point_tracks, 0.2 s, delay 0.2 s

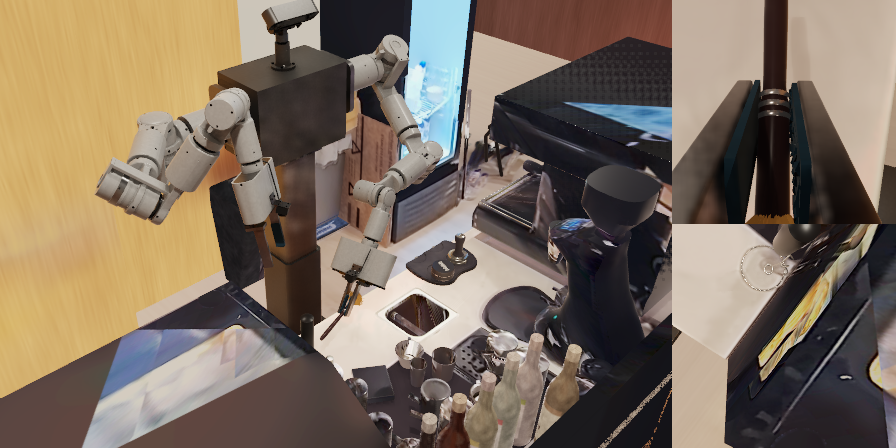R -129 55 1448, 21 92 35, -17 38 -91, 94. L 23 226 1820, -35 93 -5, -85 -30 44, 11. Base. Camera 1282, 0 -83 -56
0: (259.9, 197.2, 1.407)
1: (280.5, 239.6, 1.500)
2: (267.0, 262.3, 1.396)
10: (360.9, 267.4, 1.825)
11: (339.9, 308.2, 1.826)
12: (349.8, 312.4, 1.813)
base: (0.000, 0.000, 0.000)

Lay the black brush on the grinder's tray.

10: (369.1, 263.7, 1.820)
11: (350.1, 305.5, 1.818)
12: (356.7, 308.2, 1.809)
base: (0.000, 0.000, 0.001)
